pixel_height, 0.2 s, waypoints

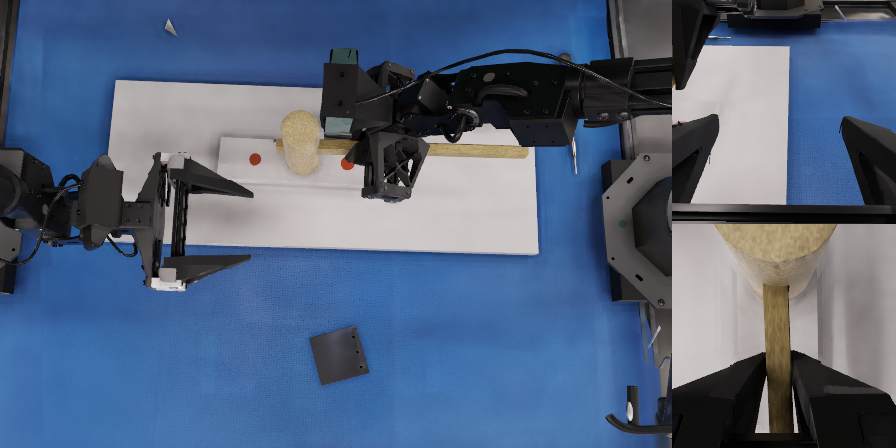R 44 705 241, -49 87 4, 5 -2 100, 10. L -82 671 139, 100 5 -2, -2 0 -100, 65. Camera 794, 4 98 21, 100 -4 0

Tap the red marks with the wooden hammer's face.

R351155077499500499490 L242225123499500500501
